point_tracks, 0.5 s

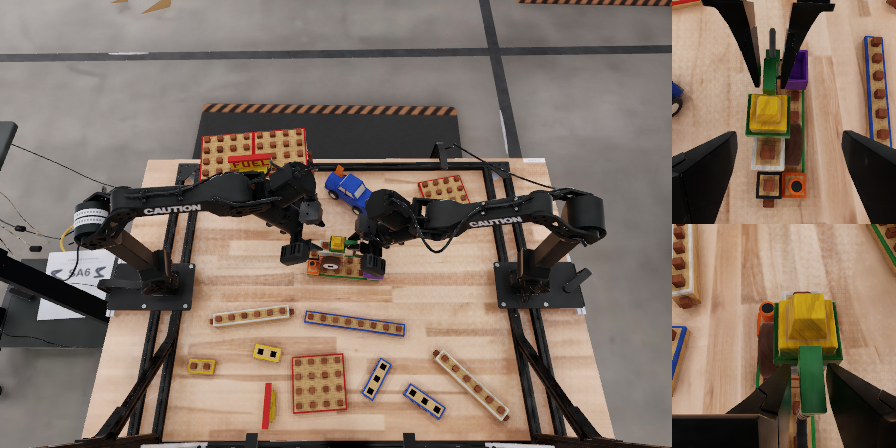R 41 47 975, -70 24 67, 9 -90 42, 19. L -39 27 914, 62 38 69, -7 90 -44, 55. Camera 1050, -1 -42 -91
0: (392.1, 232.1, 0.894)
1: (352.2, 250.8, 0.967)
2: (353.4, 236.0, 0.983)
10: (281.3, 214.8, 0.832)
11: (317.4, 251.5, 0.897)
12: (320.4, 221.2, 0.931)

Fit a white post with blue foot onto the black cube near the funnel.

0: (423.4, 239.9, 0.816)
1: (381.2, 270.0, 0.887)
2: (377.8, 236.9, 0.911)
10: (281.3, 214.8, 0.832)
11: (317.4, 251.6, 0.897)
12: (320.4, 220.9, 0.931)
